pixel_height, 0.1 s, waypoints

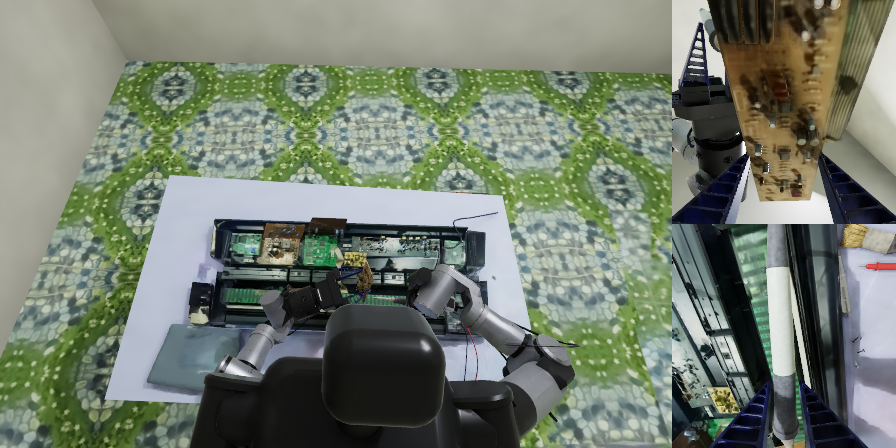R 222 1148 310, -2 99 15, -21 15 -97, 26. L 83 1066 354, 94 -15 29, -30 0 95, 62. Camera 1318, 0 89 46, 100 0 0

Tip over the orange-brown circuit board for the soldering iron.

R404300155501501500474 L364281252500500501460
